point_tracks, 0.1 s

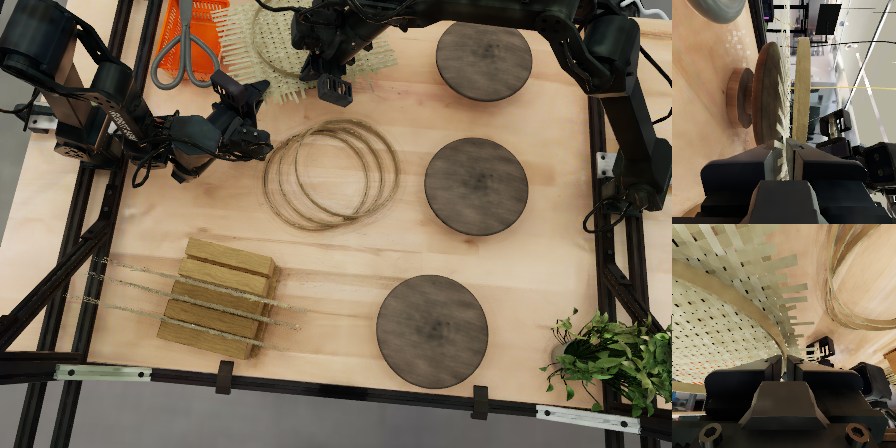R -49 -250 812, -61 28 74, 7 95 -30, 3. L -123 -233 823, 60 -73 33, 7 -36 -93, 1. Camera 829, 1 -25 -97
0: (351.7, 33.9, 0.722)
1: (306.1, 68.9, 0.815)
2: (306.8, 80.6, 0.808)
10: (214.9, 134.1, 0.784)
11: (262.8, 82.9, 0.813)
12: (263.7, 90.8, 0.833)

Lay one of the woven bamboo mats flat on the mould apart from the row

0: (351.8, 36.7, 0.729)
1: (306.3, 71.9, 0.821)
2: (307.1, 82.1, 0.815)
10: (214.9, 134.1, 0.784)
11: (262.8, 83.2, 0.814)
12: (263.7, 90.6, 0.832)
